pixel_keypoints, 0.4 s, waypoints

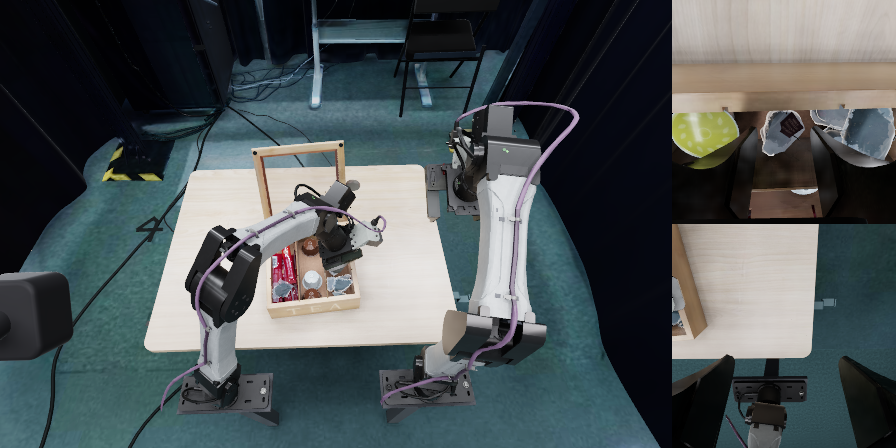R 242 -19 717, 1 14 99, 100 -2 -1, 86. L 5 100 928, 40 51 76, 13 79 -60, 44. Camera 884, -1 -56 -83

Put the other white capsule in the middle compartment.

R639467501590487501645485500 L484487483502538496498494498
